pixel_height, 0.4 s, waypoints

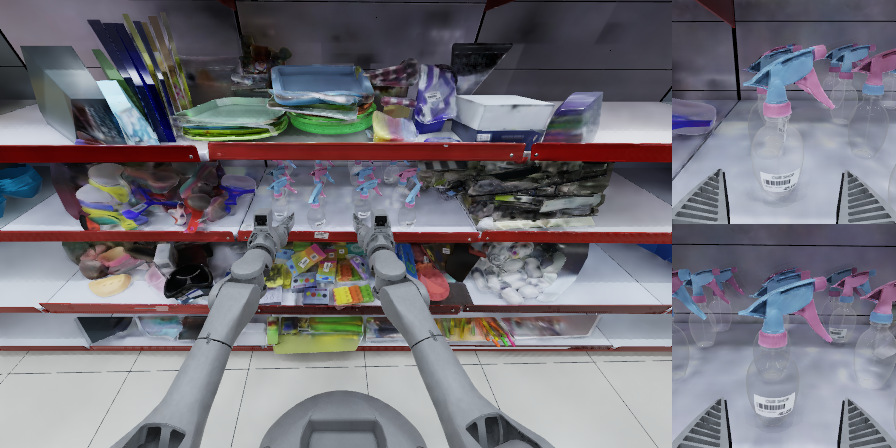R 117 542 657, -1 26 96, 100 0 1, 92. L -198 543 658, -2 26 96, 100 1 2, 93. Camera 611, 0 66 75, 100 0 0

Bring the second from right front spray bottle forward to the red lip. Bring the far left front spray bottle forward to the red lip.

R365212080500499500502 L276211079500500499501
